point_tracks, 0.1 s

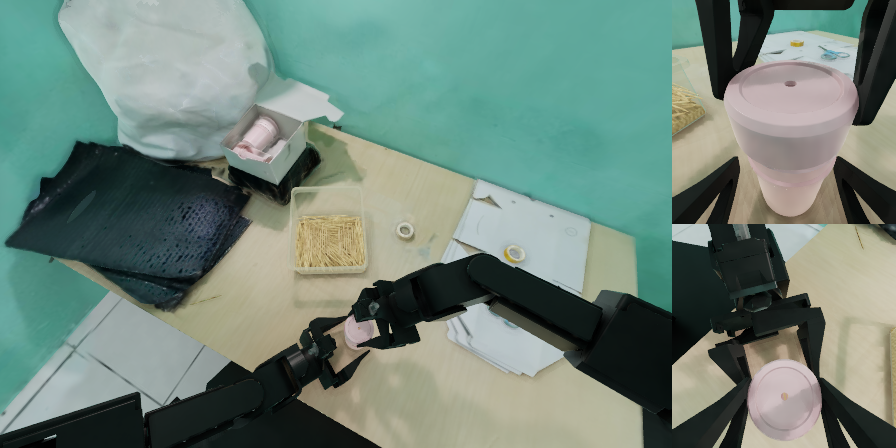R 41 185 529, -68 51 52, -25 -84 49, 52. L 34 220 584, 83 -31 47, 52 75 -42, 71. Base. Camera 645, 0 -50 -87
0: (414.9, 303.2, 0.466)
1: (365.3, 349.4, 0.511)
2: (353.6, 308.5, 0.546)
10: (299.4, 369.3, 0.527)
11: (366.7, 358.2, 0.565)
12: (341.4, 315.9, 0.603)
base: (0.000, 0.000, 0.000)

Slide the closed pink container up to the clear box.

0: (414.7, 303.2, 0.468)
1: (364.0, 344.4, 0.517)
2: (354.8, 312.4, 0.544)
10: (299.4, 369.2, 0.527)
11: (366.8, 358.3, 0.565)
12: (341.3, 315.7, 0.603)
